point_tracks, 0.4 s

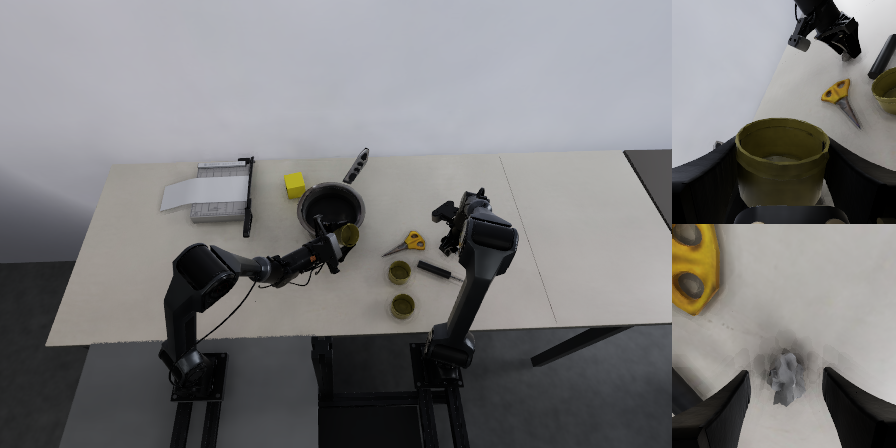R 365 68 1143, -1 56 83, 79 -50 35, 59. L 29 29 1017, 77 -38 52, 28 93 25, 60. Camera 1031, 0 -53 -85
0: (466.1, 224.5, 1.043)
1: (445.4, 252.9, 1.129)
2: (462.9, 239.5, 1.157)
10: (311.6, 252.8, 0.955)
11: (350.7, 247.9, 1.027)
12: (342.6, 221.0, 1.007)

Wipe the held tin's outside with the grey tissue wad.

0: (465.8, 225.0, 1.045)
1: (449.6, 249.8, 1.138)
2: (458.4, 243.0, 1.151)
10: (311.6, 252.8, 0.955)
11: (348.7, 241.3, 1.022)
12: (344.6, 227.8, 1.012)
